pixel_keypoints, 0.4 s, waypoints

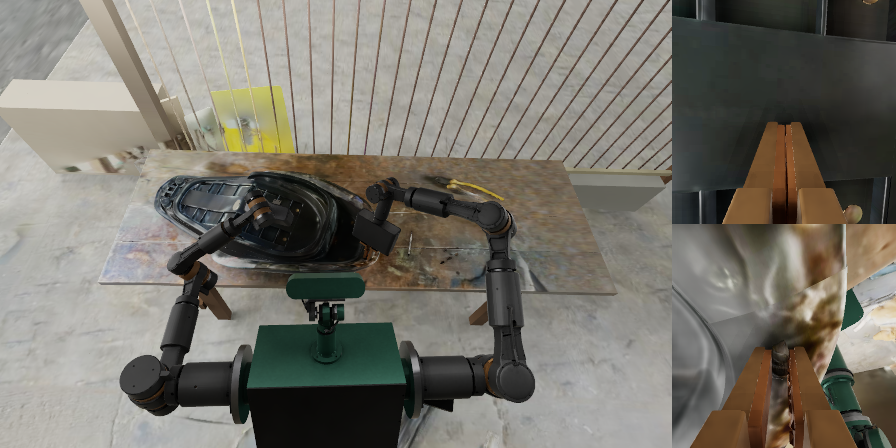R 106 105 1217, -19 77 61, 79 49 -37, 6. L -209 -14 1285, 7 22 97, 96 24 -13, 0. Camera 1196, 2 -53 -85

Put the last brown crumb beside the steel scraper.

R541503495530542494534546497 L433481501444495501439493501
